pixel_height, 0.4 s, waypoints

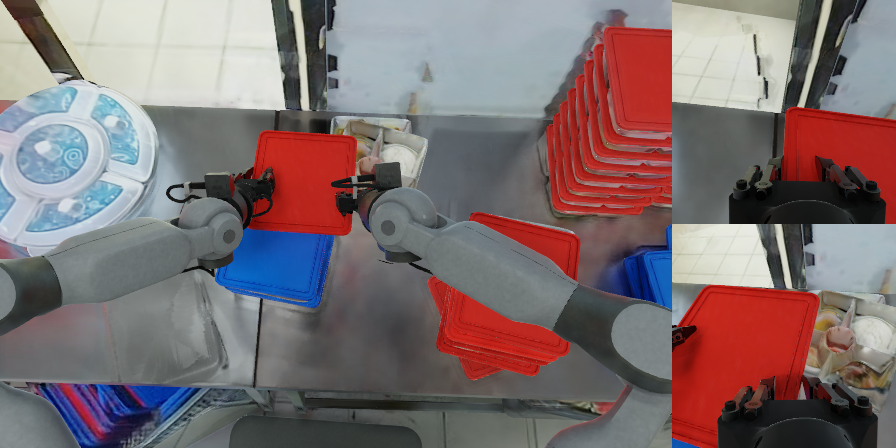R 23 1015 515, -26 80 54, 96 17 22, 33. L -149 1017 571, 14 64 76, 99 -16 -5, 38. Camera 1261, 0 91 41, 100 0 0

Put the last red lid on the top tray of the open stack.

R354191243498504501498 L277165240500506499498
